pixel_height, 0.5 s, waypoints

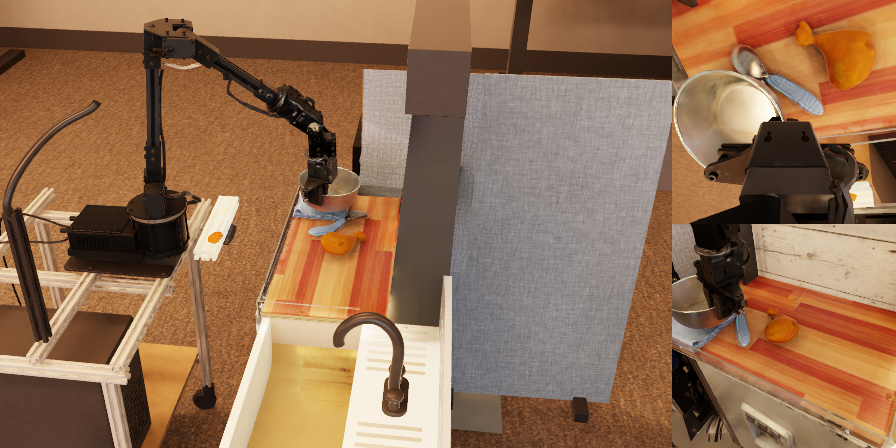R -33 696 1214, 3 99 16, -39 16 -91, 4. Camera 761, 0 53 85, 100 0 0

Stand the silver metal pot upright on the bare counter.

R349250078499526493496
